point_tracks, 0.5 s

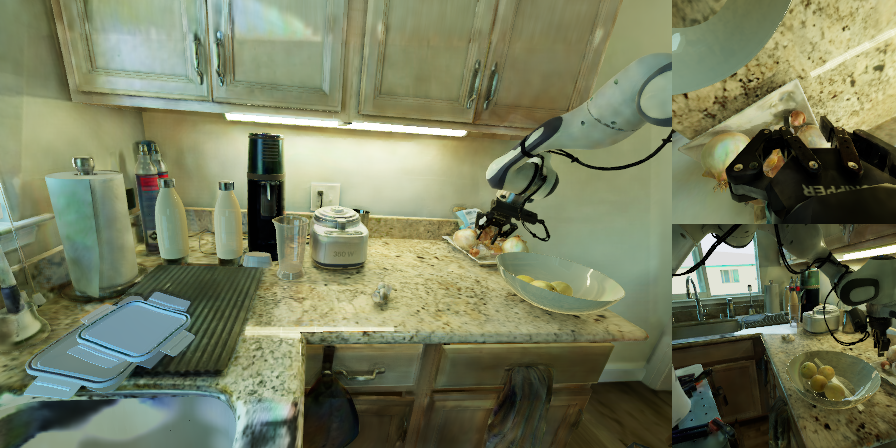R 564 57 1006, -19 83 52, -90 -36 24, 45. Camera 427, 7 -95 -31
0: (501.9, 212.0, 0.944)
1: (494.6, 242.5, 0.998)
2: (476.7, 236.1, 1.014)

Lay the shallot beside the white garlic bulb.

0: (495.2, 220.2, 0.991)
1: (488.2, 248.7, 1.047)
2: (471.3, 242.8, 1.060)
